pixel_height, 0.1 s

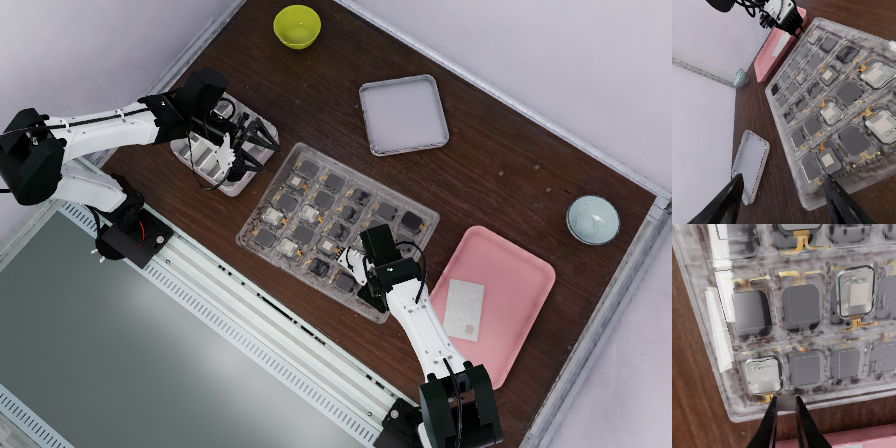R 92 1118 193, -4 99 13, 58 -8 81, 15. L -141 1026 443, 83 44 -34, -55 74 -38, 64. Camera 1175, 0 96 28, 100 0 0

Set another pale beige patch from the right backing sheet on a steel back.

R376288054496490497496 L267159154499503498501
